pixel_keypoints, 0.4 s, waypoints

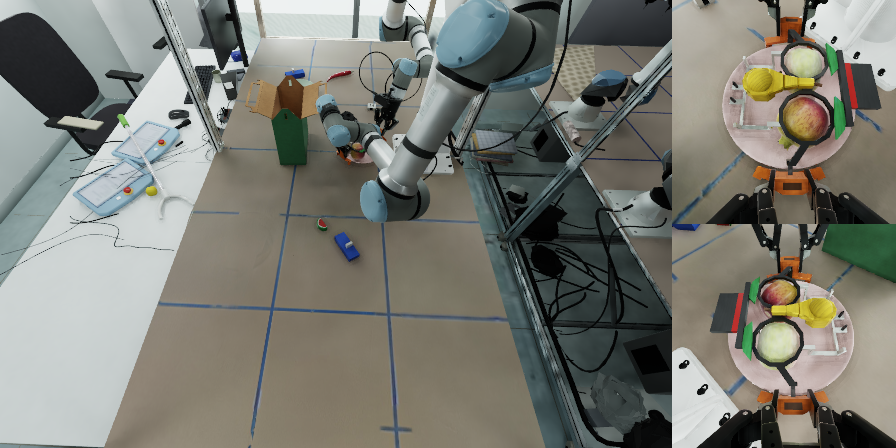R 217 -457 1444, -31 73 61, -63 -64 44, 39. L 34 -330 1359, 24 37 90, 65 63 -43, 39. Camera 996, 1 -56 -83

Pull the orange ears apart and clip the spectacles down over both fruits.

R553328498545365505541362493 L502369503510395509507391496
